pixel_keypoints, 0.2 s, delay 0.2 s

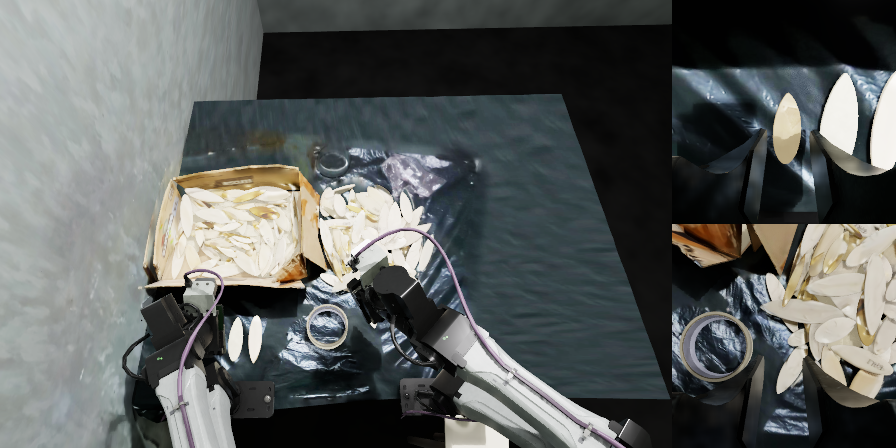R 56 135 804, -49 -28 83, 78 -57 27, 32. L -271 248 878, 1 -7 100, 100 -2 -1, 35. Camera 918, -1 -45 -89

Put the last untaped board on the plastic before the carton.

R564641500517612499538587501 L350686407383651422352658416
